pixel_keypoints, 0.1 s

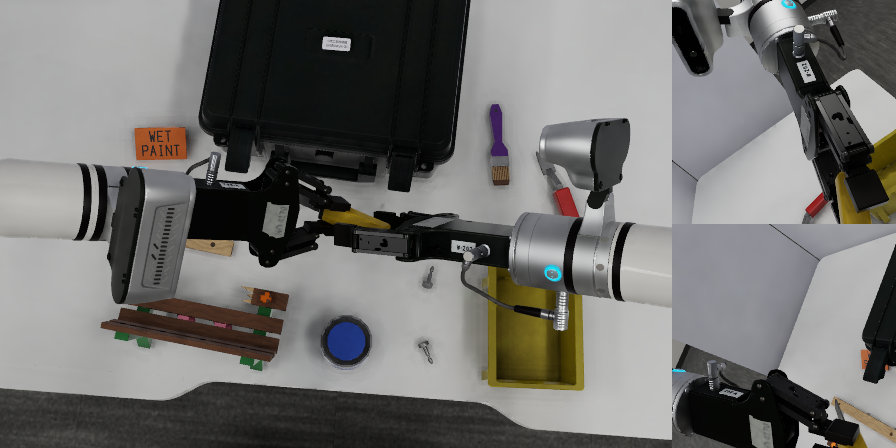R 31 4 734, -84 -11 53, 54 -16 83, 61. L -5 -7 742, 87 4 49, -23 92 32, 18. Camera 975, 0 -23 -97

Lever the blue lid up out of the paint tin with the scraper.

R667533500523514525546503478 L364477500491503496497471504
